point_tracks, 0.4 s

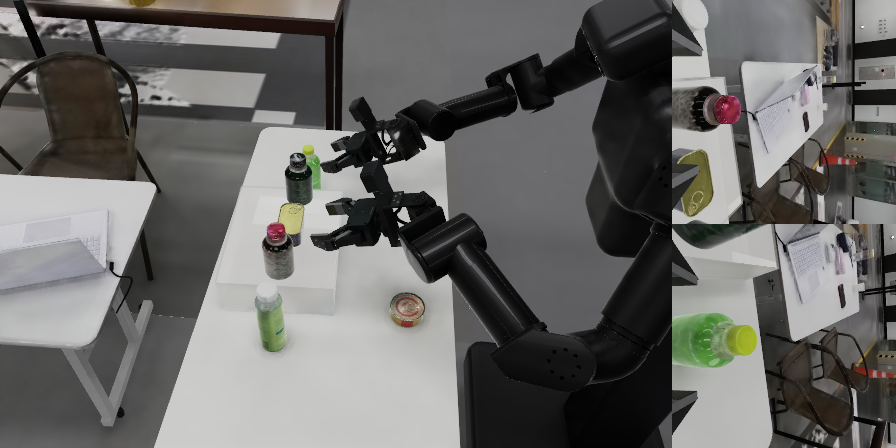R -20 -172 1478, -85 15 51, 29 -67 68, 81. L -31 1 1125, -90 5 43, 30 -67 68, 84. Camera 1050, 0 -71 -70
0: (368.8, 147.2, 1.417)
1: (322.1, 169.2, 1.444)
2: (333.9, 146.1, 1.513)
10: (377.2, 221.5, 1.073)
11: (328.4, 207.4, 1.161)
12: (311.8, 242.6, 1.090)

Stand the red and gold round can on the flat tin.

0: (375.1, 153.9, 1.403)
1: (328.5, 177.8, 1.428)
2: (338.9, 153.6, 1.498)
10: (380.3, 225.8, 1.065)
11: (330.9, 211.6, 1.153)
12: (314.7, 247.6, 1.082)
